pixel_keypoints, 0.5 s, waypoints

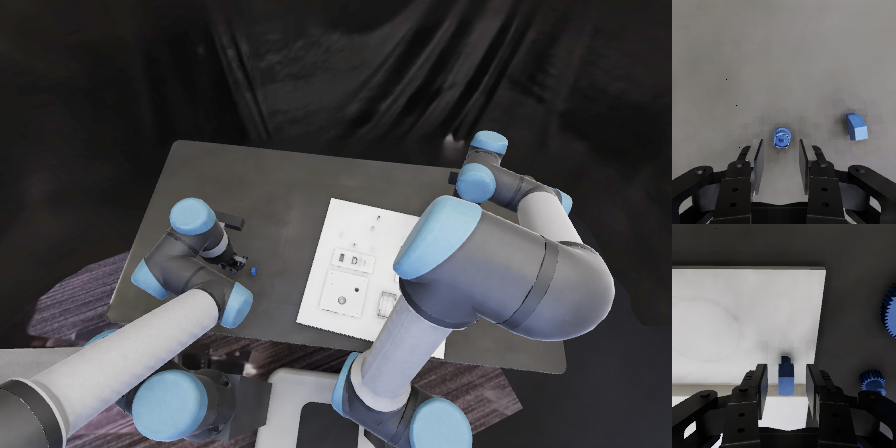R 322 33 994, -10 76 64, 97 20 -9, 28. L -285 110 945, -2 44 90, 96 24 -10, 26. Camera 951, 2 -44 -90

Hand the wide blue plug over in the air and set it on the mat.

R627470513606519512620523512 L381536500403566500385558500
